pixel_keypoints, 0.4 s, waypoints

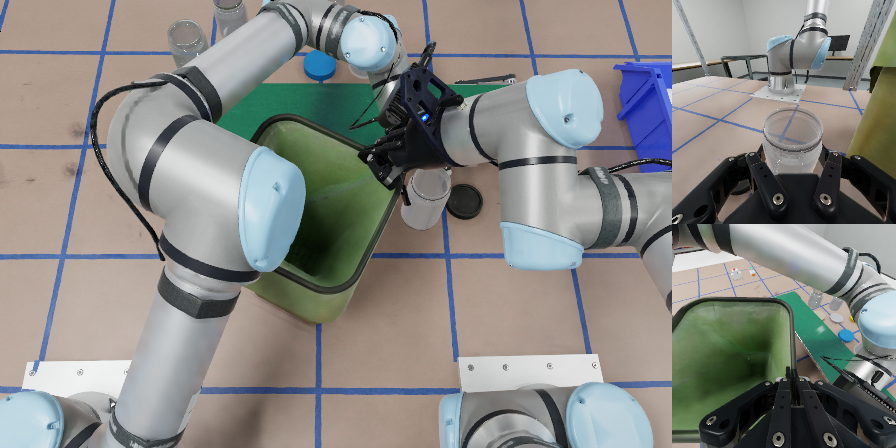R 47 -100 747, -57 4 82, 44 -83 35, 6. L 164 -49 930, 30 95 11, -94 32 -16, 75. Camera 926, 3 -38 -93

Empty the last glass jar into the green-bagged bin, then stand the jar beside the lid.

R593372491522425481544364504 L571357495563467494617440496
